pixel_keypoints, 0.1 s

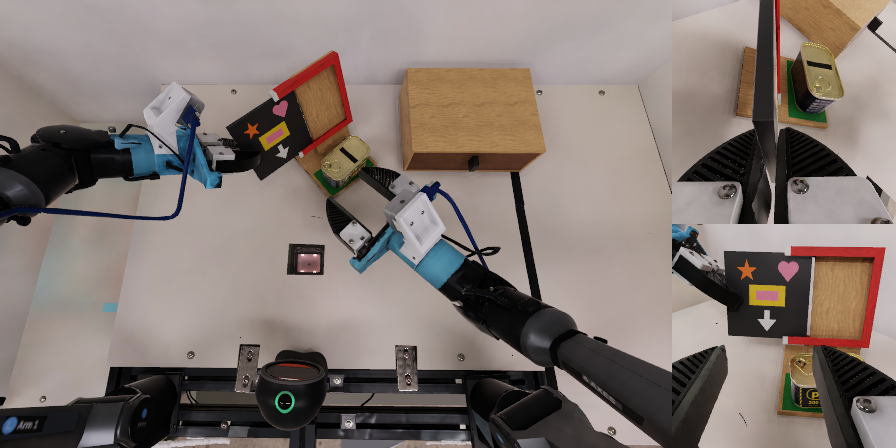R 22 -53 477, -69 -61 39, 71 -68 18, 59. L -147 -121 530, 76 -16 63, 58 60 -55, 8. Camera 585, -1 -28 -96

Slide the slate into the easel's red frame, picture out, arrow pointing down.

R574522500495477499533424501 L345395503422398507417389501
